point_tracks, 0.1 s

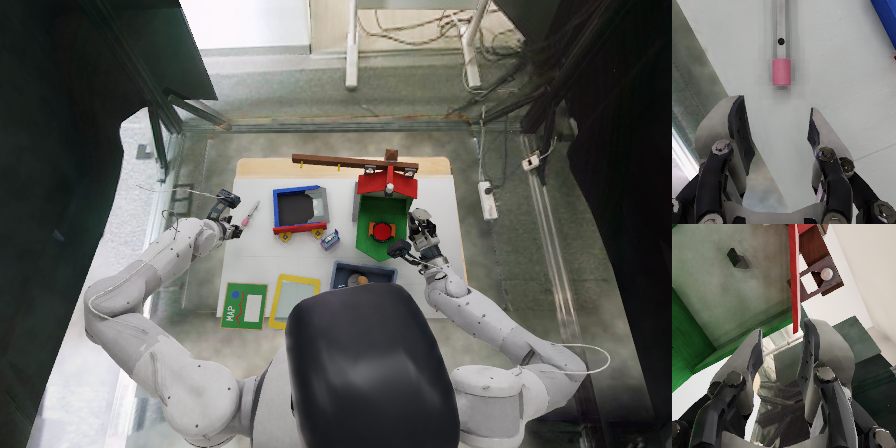R 230 -33 1145, -33 -92 23, 50 -38 -78, 26. L -330 7 1287, 24 -12 96, 90 40 -17, 43. Camera 1239, -1 -39 -92
0: (429.6, 250.8, 1.117)
1: (408.9, 215.8, 1.163)
2: (419.2, 209.6, 1.127)
10: (216.9, 231.2, 1.171)
11: (244.5, 230.0, 1.282)
12: (228.2, 222.4, 1.293)

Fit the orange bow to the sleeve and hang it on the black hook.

0: (430.5, 256.8, 1.101)
1: (411.1, 222.1, 1.160)
2: (423.3, 214.7, 1.123)
10: (216.9, 231.3, 1.172)
11: (244.5, 230.1, 1.282)
12: (228.1, 222.4, 1.293)
